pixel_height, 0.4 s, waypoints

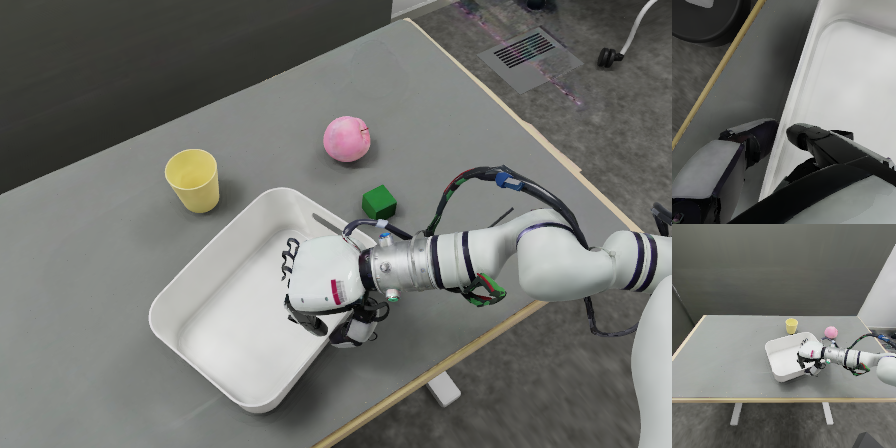R -8 685 255, -6 99 -16, -93 1 37, 4, tips 28 57 147, 28 86 151, 9 71 89, -3 72 83, -28 76 80. Camera 751, 0 85 53, 100 0 0

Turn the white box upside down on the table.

R326333074497501497496
